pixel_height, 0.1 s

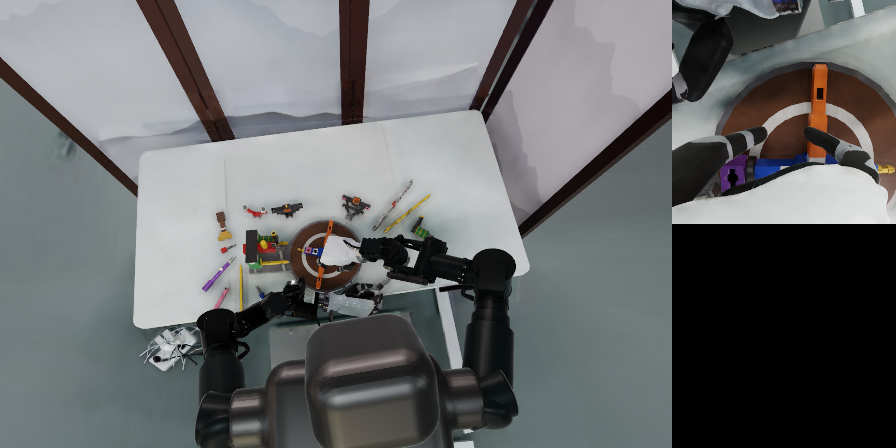R -29 1169 310, -6 97 -24, -98 -2 17, 28, tips -30 130 184, -36 174 192, -34 130 137, -57 133 135, -75 133 133. L 95 1211 256, 52 57 63, 70 14 -70, 32, tips 48 127 182, 55 174 190, 48 129 136, 70 130 131, 89 132 128. Camera 1244, -1 93 36, 100 2 0

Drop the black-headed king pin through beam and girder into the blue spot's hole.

R332269076500500500504t500501500i500500500 L376291029500500500499t500500500r500500500
